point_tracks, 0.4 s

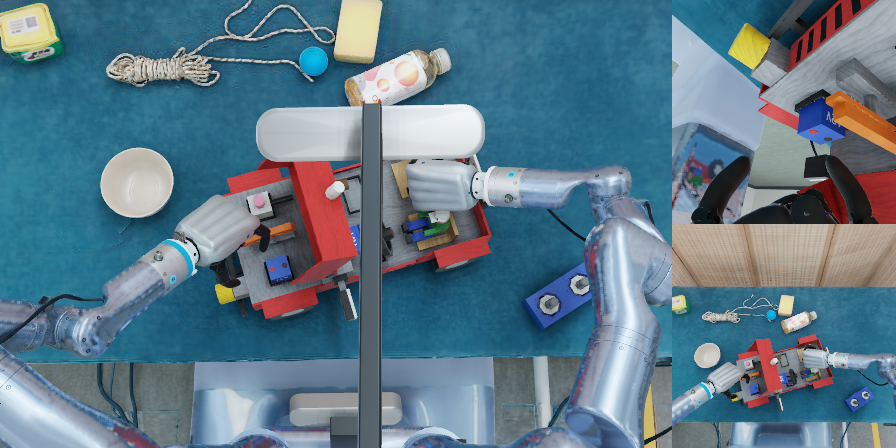R 158 -77 1331, 16 3 99, -96 22 15, 6, tips -26 101 103, -49 107 128, -53 87 95, -55 85 65, -70 83 53. L -129 59 1210, 45 63 63, 58 -74 33, 55, tips 25 93 125, 45 135 141, 38 76 82, 48 75 63, 62 70 51. Camera 1346, 0 -25 -97
0: (431.8, 168.6, 1.213)
1: (443.4, 174.0, 1.329)
2: (427.5, 177.7, 1.333)
3: (-0.026, 0.101, 0.103)
4: (-0.049, 0.107, 0.128)
5: (-0.053, 0.087, 0.095)
6: (-0.055, 0.085, 0.065)
7: (-0.070, 0.083, 0.053)
10: (201.2, 211.6, 1.135)
11: (263.0, 245.5, 1.222)
12: (231.0, 284.7, 1.198)
13: (0.025, 0.093, 0.125)
14: (0.045, 0.135, 0.141)
15: (0.038, 0.076, 0.082)
16: (0.048, 0.075, 0.063)
17: (0.062, 0.070, 0.051)

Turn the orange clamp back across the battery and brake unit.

0: (431.6, 168.6, 1.213)
1: (441.5, 174.4, 1.329)
2: (429.2, 177.3, 1.332)
4: (-0.048, 0.107, 0.128)
10: (185.5, 221.4, 1.129)
11: (252.7, 243.5, 1.221)
12: (228.1, 292.6, 1.187)
